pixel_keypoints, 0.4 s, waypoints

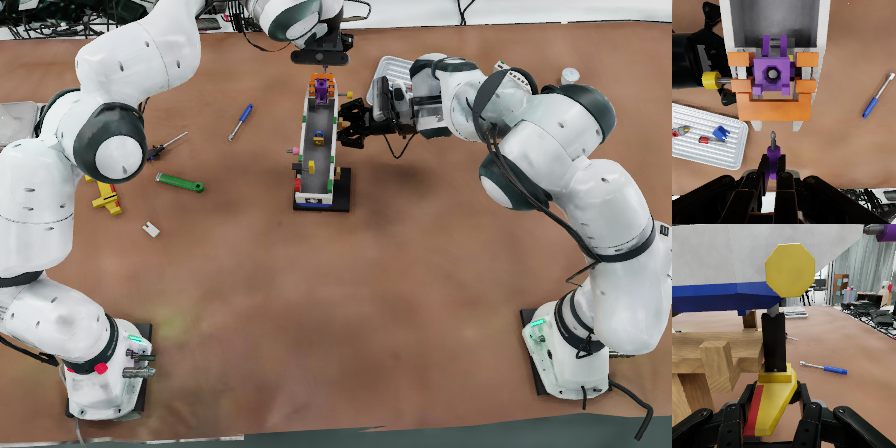R -21 -245 1304, -97 8 23, 3 -90 44, 48. L -25 -391 1211, 2 19 98, -100 -3 3, 12. Camera 1221, 0 -43 -90

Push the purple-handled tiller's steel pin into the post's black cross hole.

R536348516490365520490351506 L486211499484253499492253500
